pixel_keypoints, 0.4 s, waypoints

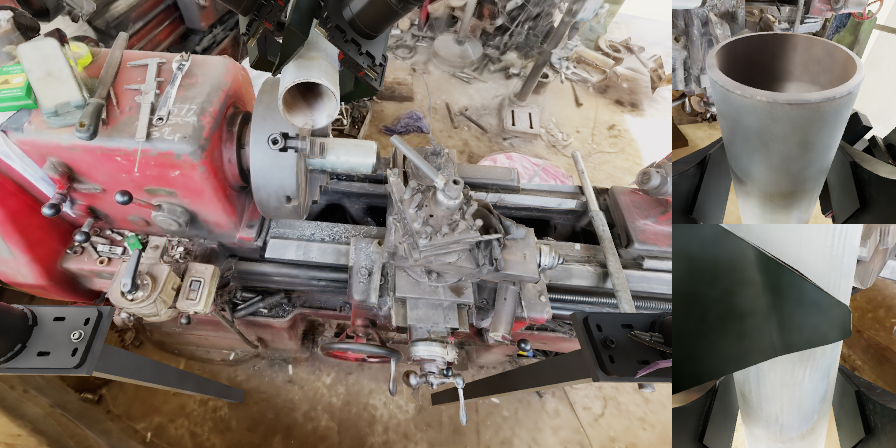R -36 -173 392, -61 10 79, 76 33 55, 66. L -24 -227 427, 75 17 64, 63 -46 -62, 67. Camera 412, 0 -52 -85

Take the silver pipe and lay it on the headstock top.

R544174453447244472478281426 L395153495495212523474255467
